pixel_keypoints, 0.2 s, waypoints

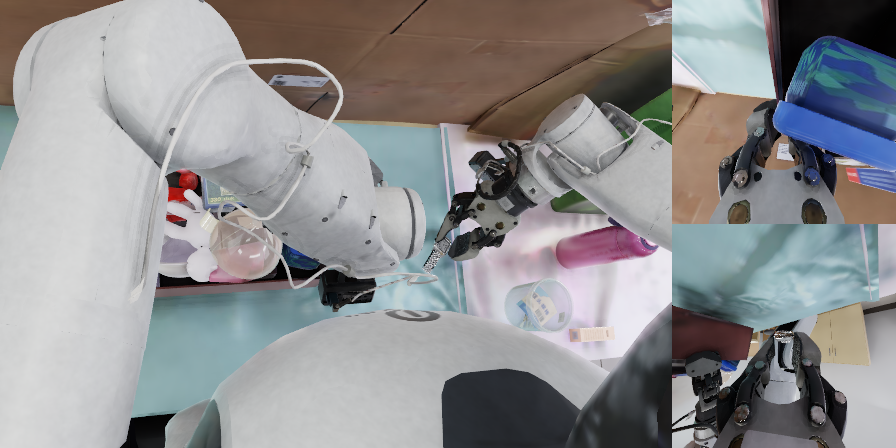R 165 29 984, -65 55 52, 72 67 18, 23. L -22 -31 898, -22 -12 97, -98 5 -22, 3. Camera 972, 37 -17 -91

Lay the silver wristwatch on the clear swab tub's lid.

R691453498628524502637534499 L508487519478472515490471515
